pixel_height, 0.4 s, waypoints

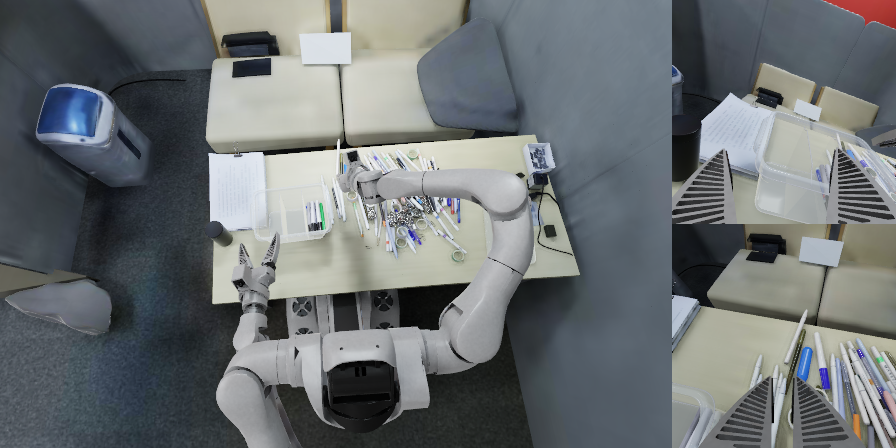R 22 1118 572, -21 83 52, 95 4 32, 23. L -255 1065 307, -8 37 93, 93 -31 21, 119. Camera 1272, -1 95 32, 100 1 0

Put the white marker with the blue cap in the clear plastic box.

R359169054516495501499 L260241207500500500501
